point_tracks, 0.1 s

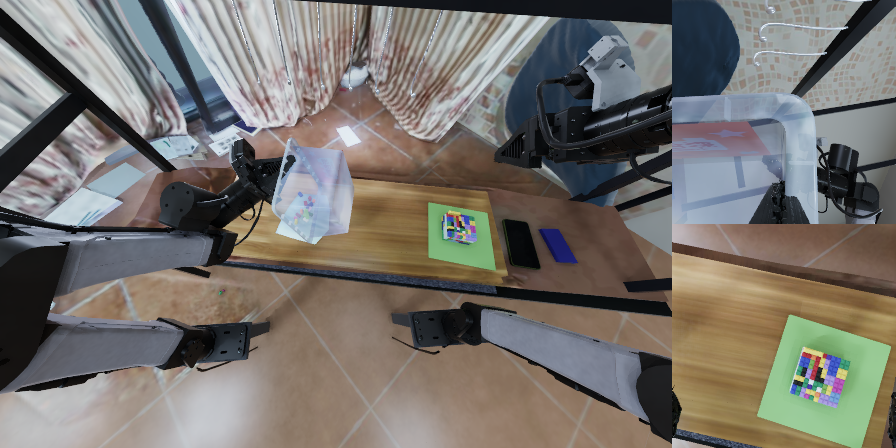R 328 -120 322, -7 -8 99, 100 -7 6, 94. L -92 -125 376, 82 -58 -2, -19 -23 -95, 2. Camera 550, 2 -41 -91
0: (648.4, 121.2, 0.202)
1: (496.4, 155.4, 0.318)
2: (558.4, 152.2, 0.325)
10: (241.8, 196.2, 0.379)
11: (287.7, 158.2, 0.365)
12: (292.4, 164.3, 0.387)

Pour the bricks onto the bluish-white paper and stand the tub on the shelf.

0: (648.7, 121.1, 0.202)
1: (496.4, 155.3, 0.318)
2: (558.5, 152.1, 0.325)
10: (231.4, 185.5, 0.342)
11: (283.8, 145.0, 0.335)
12: (288.1, 151.8, 0.354)
